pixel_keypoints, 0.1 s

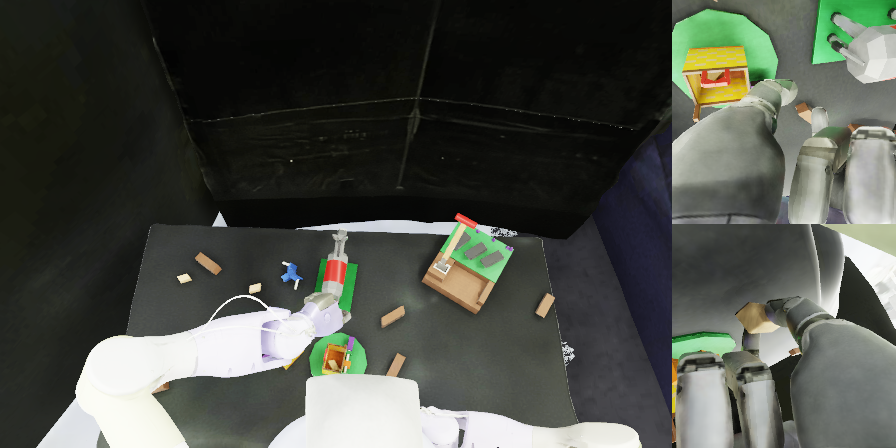R 65 481 1161, -50 54 68, 36 84 -40, 15, tips -37 -92 191, -36 -114 192, -18 -81 94, 4 -77 91, 19 -89 78. L -16 234 1169, -3 11 99, 82 -56 9, 26, tips -42 84 194, -40 117 193, -19 77 97, 5 76 97, 19 85 80. Camera 1285, 1 -48 -88

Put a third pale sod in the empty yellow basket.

R554770500524784497528796503t500500500 L473593530479576527465599526
